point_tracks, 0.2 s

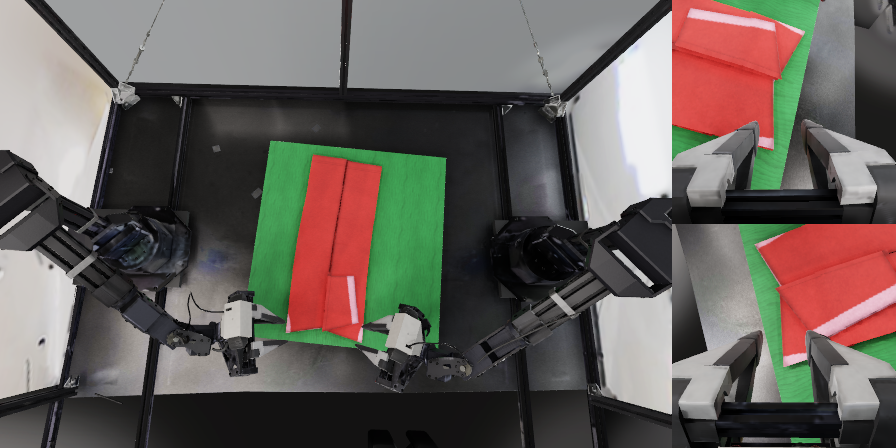R 55 225 785, -77 -3 64, 35 -86 38, 32. L -110 215 789, 78 16 60, 12 91 -40, 32. Camera 962, 1 -23 -97
0: (418.2, 351.7, 0.708)
1: (359.3, 350.1, 0.775)
2: (367.9, 324.6, 0.795)
10: (223.5, 332.2, 0.717)
11: (281.8, 345.2, 0.778)
12: (280.0, 318.7, 0.799)

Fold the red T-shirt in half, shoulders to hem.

0: (418.9, 352.9, 0.708)
1: (359.7, 351.9, 0.773)
2: (368.0, 326.0, 0.793)
10: (223.2, 332.6, 0.716)
11: (281.7, 346.0, 0.777)
12: (280.0, 318.8, 0.798)
